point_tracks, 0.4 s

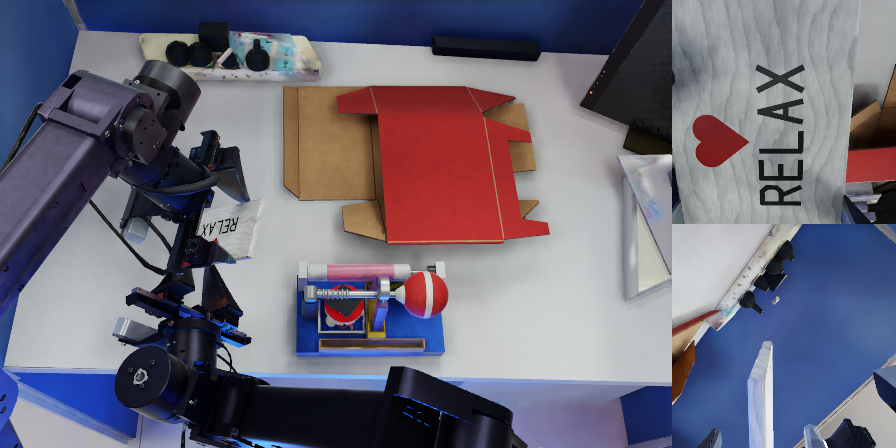R -169 48 781, -7 -83 55, -58 -42 -70, 39. L -119 4 752, 44 45 78, 14 -89 43, 75. Camera 868, 5 -43 -90
0: (192.2, 355.7, 0.715)
1: (215.0, 271.9, 0.802)
2: (179.2, 253.7, 0.761)
10: (168.3, 175.9, 0.659)
11: (242.7, 192.2, 0.772)
12: (225.8, 264.8, 0.731)

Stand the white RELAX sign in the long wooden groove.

0: (190.6, 355.4, 0.718)
1: (200.7, 265.8, 0.791)
2: (188.7, 259.9, 0.777)
10: (167.9, 175.8, 0.659)
11: (241.2, 196.9, 0.770)
12: (226.6, 259.4, 0.734)
